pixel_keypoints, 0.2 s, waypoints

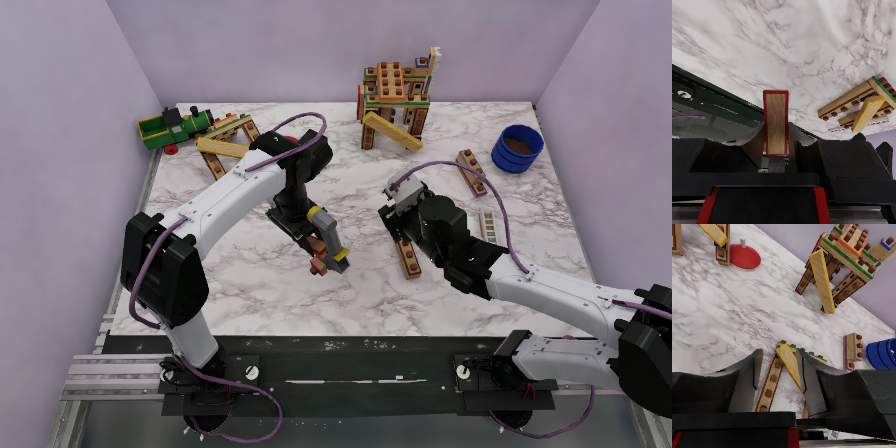R 130 -34 809, -40 -56 72, 82 -57 0, 53. L -45 43 781, 8 54 84, 71 -62 33, 31. Camera 848, 0 -48 -88

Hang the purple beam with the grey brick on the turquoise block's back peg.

R598498520555476532583445530 L470482500482526493475536507
